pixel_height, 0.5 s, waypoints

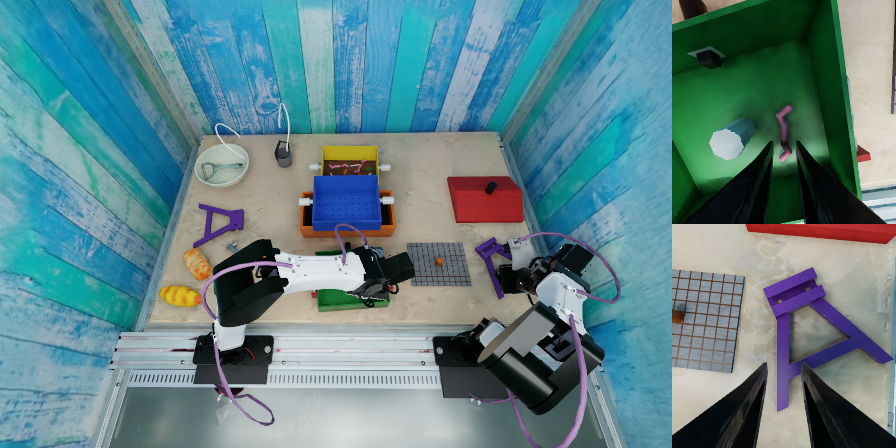R 433 800 297, -5 86 50, 100 0 9, 32. L 66 819 270, 5 97 25, 99 -1 -17, 24. Camera 852, -2 87 49, 100 2 0

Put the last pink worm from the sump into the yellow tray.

R503273051500500500499 L367286019500500500500
